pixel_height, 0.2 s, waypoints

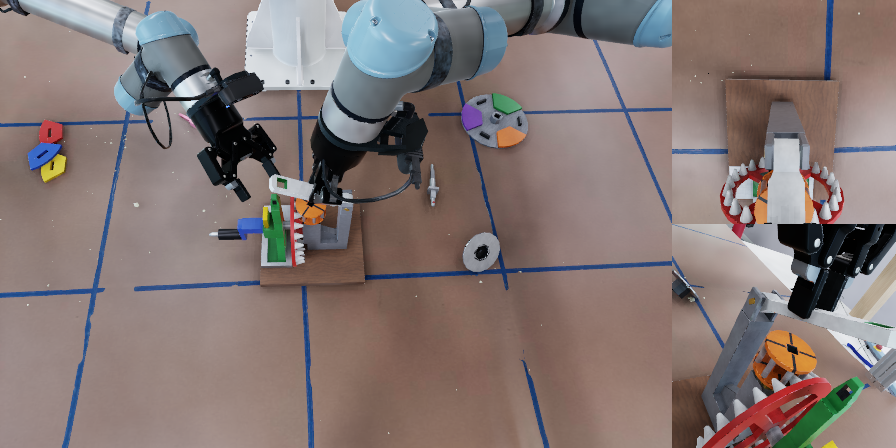R -99 657 378, 54 50 -67, -50 -45 -74, 86. L -5 580 336, -24 97 -1, 4 0 -100, 26. Camera 804, 4 90 43, 100 -4 0

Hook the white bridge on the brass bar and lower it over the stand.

R263189148500500500501 L314191218500500483474
